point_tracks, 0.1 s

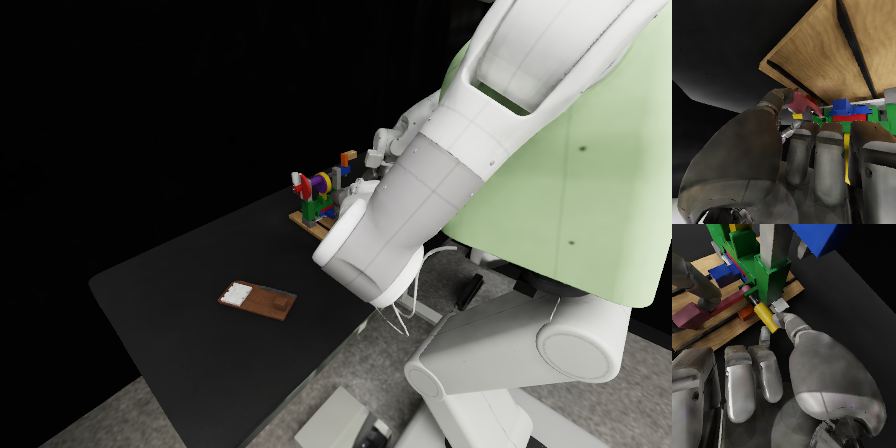R 57 -76 1007, -88 43 20, -43 -90 4, 15, tips -42 -84 194, -41 -106 195, -24 -79 96, -4 -83 91, 16 -88 80. L 57 -24 924, 5 54 84, -68 -59 43, 25, tips -43 78 196, -44 112 197, -25 76 99, -5 79 94, 14 82 85. Camera 564, 0 -82 -57
0: (387.4, 183.6, 0.983)
1: (356.0, 205.4, 1.006)
2: (351.3, 195.8, 1.007)
3: (-0.042, -0.084, 0.194)
4: (-0.041, -0.106, 0.195)
5: (-0.024, -0.079, 0.096)
6: (-0.004, -0.083, 0.091)
7: (0.016, -0.088, 0.080)
10: (355.2, 190.2, 0.823)
11: (349.8, 211.4, 0.933)
12: (360.5, 220.2, 0.914)
13: (-0.043, 0.078, 0.196)
14: (-0.044, 0.112, 0.197)
15: (-0.025, 0.076, 0.099)
16: (-0.005, 0.079, 0.094)
17: (0.014, 0.082, 0.085)

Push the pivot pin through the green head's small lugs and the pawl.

0: (386.6, 183.9, 0.981)
1: (354.1, 203.7, 1.005)
2: (351.4, 198.1, 1.005)
10: (355.1, 190.1, 0.823)
11: (352.7, 213.8, 0.928)
12: (357.5, 217.7, 0.919)
